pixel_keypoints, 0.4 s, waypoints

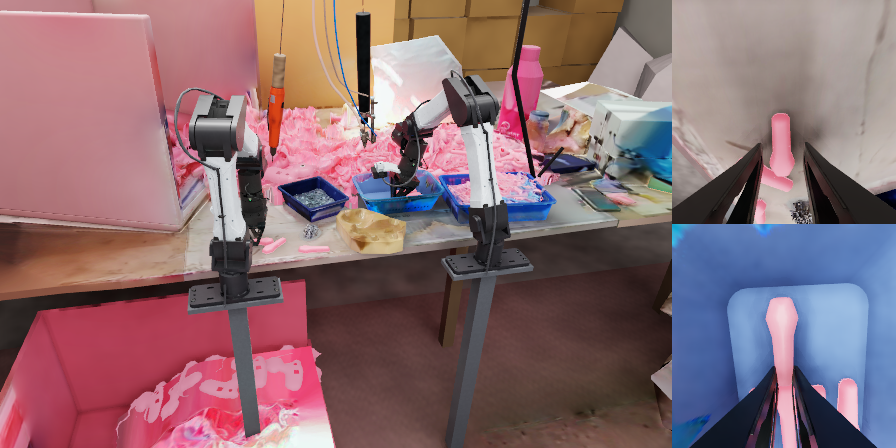R 180 -78 1544, -31 84 44, -17 -50 85, 17. L -215 34 1353, 0 86 51, -5 -51 86, 43. Camera 727, 0 -87 -50

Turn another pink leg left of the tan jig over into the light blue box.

R572410502559465506557460497 L417462503422511504419532499
